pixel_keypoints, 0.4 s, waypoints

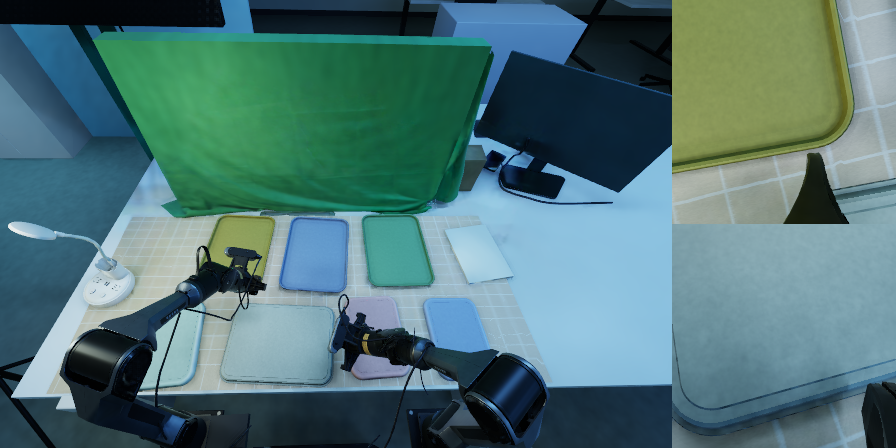R 4 319 795, -59 24 77, 32 -80 50, 0. L -263 180 863, 4 27 96, 98 18 -9, 50. Camera 870, 2 -63 -78

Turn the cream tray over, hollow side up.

R530676500 L382610465416618459397613469
